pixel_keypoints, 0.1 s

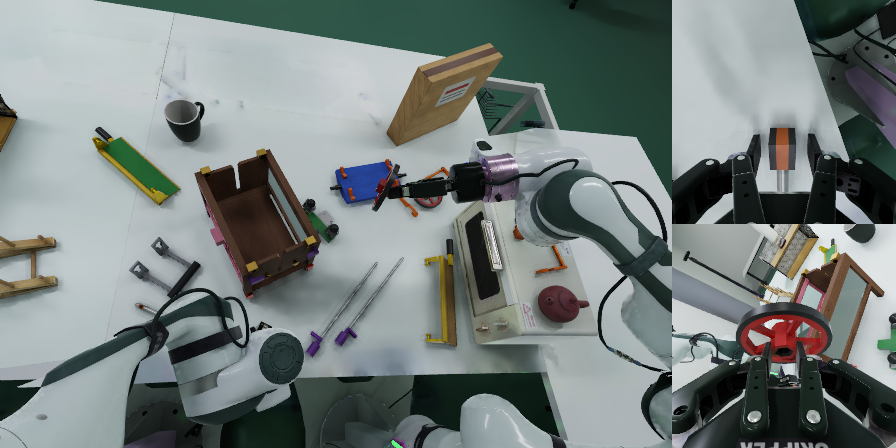R 111 -61 660, -99 13 9, 8 -13 99, 29. L -209 299 778, -39 32 86, -37 80 -46, 46. Camera 868, 19 -42 -89

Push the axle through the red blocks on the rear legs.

R620440500557454522557454479 L419696500403714503415676498
